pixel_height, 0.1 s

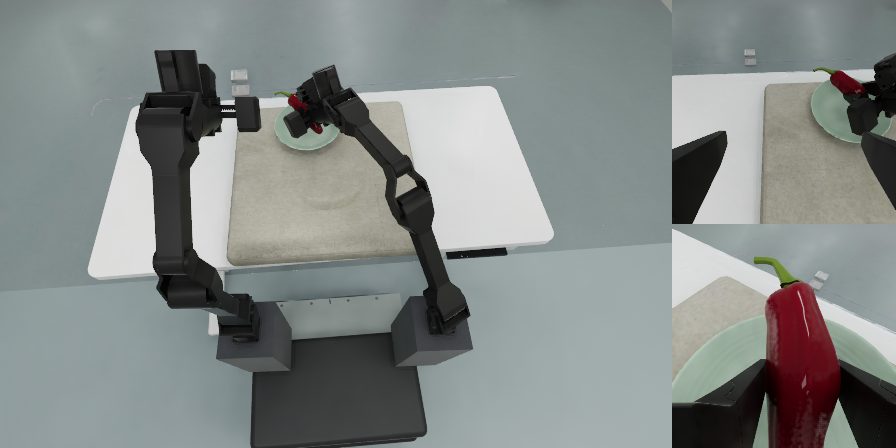R -90 728 741, -52 59 62, 76 -1 64, 39. L -238 518 528, -2 62 78, 100 1 2, 86. Camera 798, 0 89 46, 100 0 0

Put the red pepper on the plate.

R306113063498500499495 L220111280500500500500
